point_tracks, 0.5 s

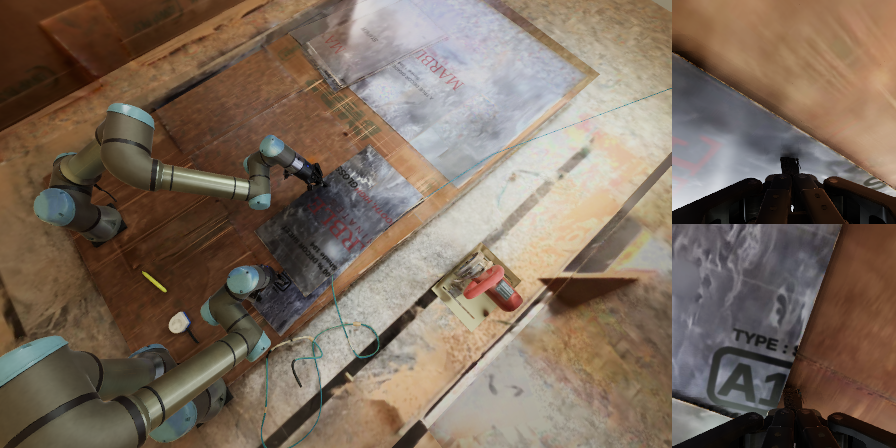R -234 194 1070, 9 12 99, -89 -43 14, 0. L -50 -169 1180, 59 33 74, 15 -94 30, 0. Camera 1097, 0 -30 -95
0: (265.1, 275.9, 0.951)
1: (278.1, 275.0, 1.069)
2: (273.6, 272.7, 1.071)
10: (305.5, 171.4, 1.091)
11: (324.7, 182.4, 1.183)
12: (324.0, 186.6, 1.177)

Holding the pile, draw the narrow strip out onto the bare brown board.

0: (272.0, 285.6, 0.942)
1: (284.4, 283.6, 1.060)
2: (279.9, 281.2, 1.062)
10: (305.3, 172.0, 1.096)
11: (324.1, 183.0, 1.188)
12: (323.4, 187.2, 1.183)
